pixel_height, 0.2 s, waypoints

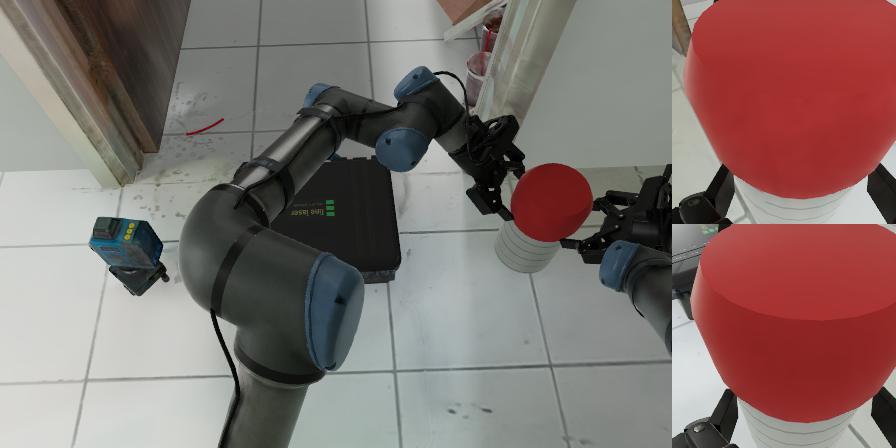R 411 858 472, -69 58 43, 53 0 85, 88. L 331 861 521, 69 57 -43, -53 -1 -85, 87. Camera 1036, -2 87 49, 100 2 0

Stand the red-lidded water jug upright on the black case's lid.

R568222182501500500500 L521199183500499500501
